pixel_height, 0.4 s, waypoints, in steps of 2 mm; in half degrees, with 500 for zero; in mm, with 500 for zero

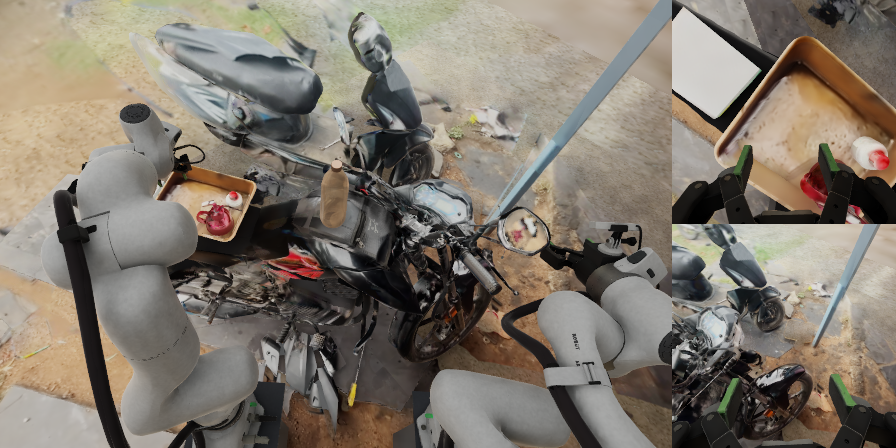R 544 751 444, 4 53 84, 100 -4 -3, 91. L -505 941 774, -13 97 21, 90 3 43, 72. Camera 1950, 1 84 54, 100 -2 0

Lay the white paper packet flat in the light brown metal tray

L147167493509558504499
